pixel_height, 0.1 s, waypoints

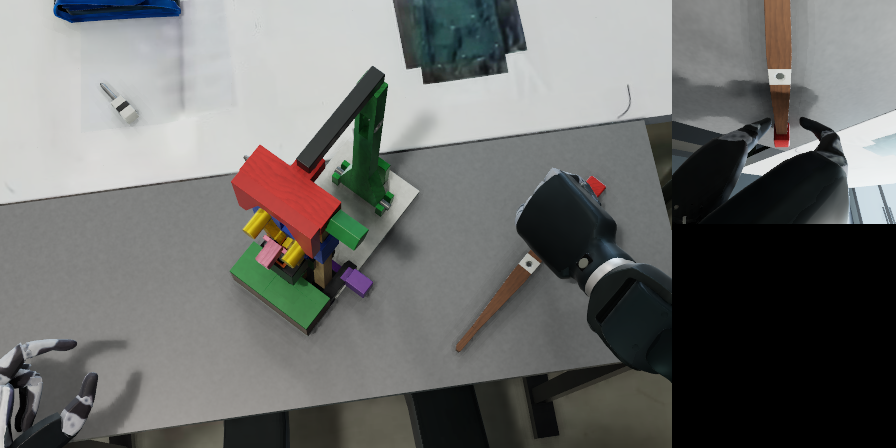R 247 989 279, 35 85 40, -75 -1 66, 30, tips 20 92 173, 21 141 190, 2 93 123, -16 98 125, -34 101 121. L -237 862 110, 82 8 56, -44 -53 72, 29, tips 11 91 169, 14 140 181, 20 94 118, 37 92 111, 53 94 119. Camera 1018, 0 96 27, 100 0 0

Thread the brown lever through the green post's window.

R559225029500499500505t500500500i500500500r500500500 L081363156499501500505t500501500i500500500
